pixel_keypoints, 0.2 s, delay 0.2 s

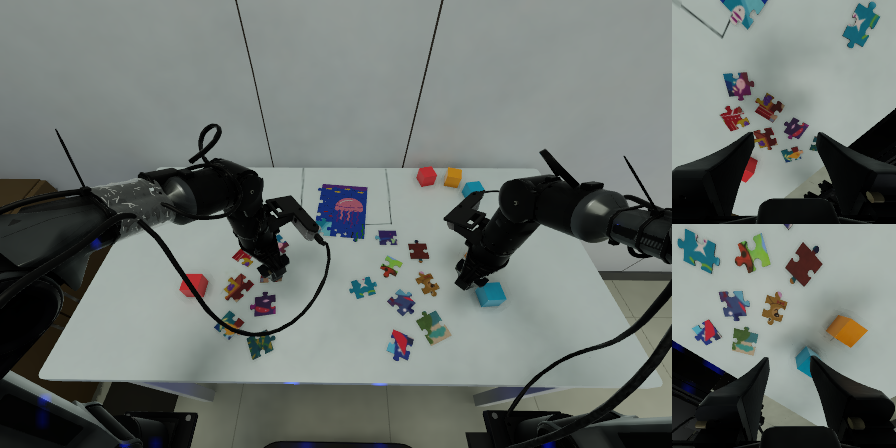R 269 97 565, 2 60 80, 74 -55 39, 52. L -140 73 578, 1 62 79, 60 63 -50, 80. Camera 617, -1 -60 -80

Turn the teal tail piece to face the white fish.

R688510457647582464665550463 L454508522481581528445539512
